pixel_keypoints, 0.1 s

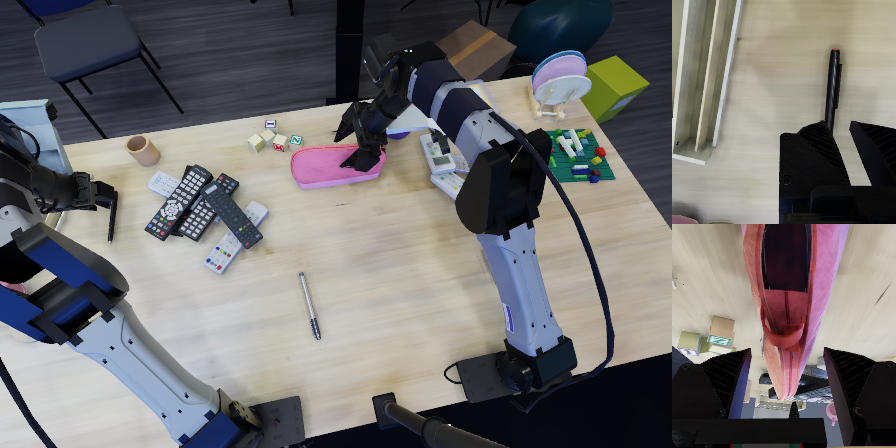R 18 -165 715, -52 38 77, 19 92 -33, 67. L -519 -46 685, -10 15 98, 98 -15 12, 27. Camera 661, 0 -41 -91

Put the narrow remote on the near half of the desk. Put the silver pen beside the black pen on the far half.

R550311405506332414516392426 L224445396281460418252465413
